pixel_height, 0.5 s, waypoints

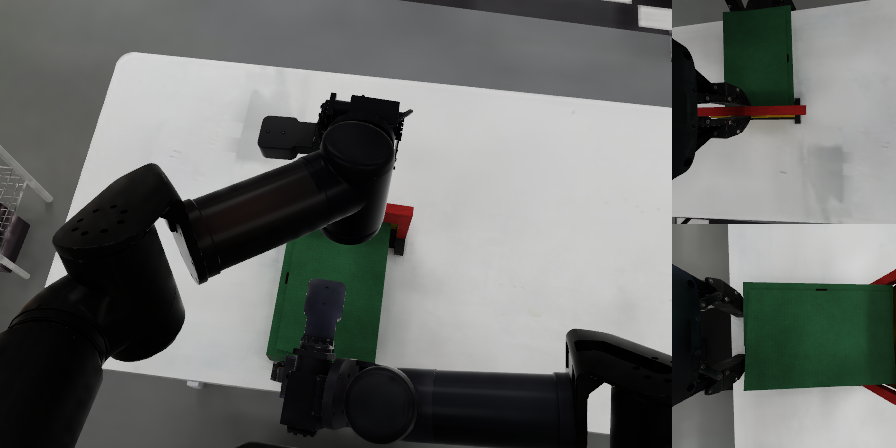R -27 908 112, 2 99 16, 99 0 -15, 70. L 27 823 361, 0 100 0, 16 0 99, 16. Camera 926, 0 93 37, 100 0 0

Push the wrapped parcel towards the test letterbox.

R326333019514500497501 L353207101499500500484
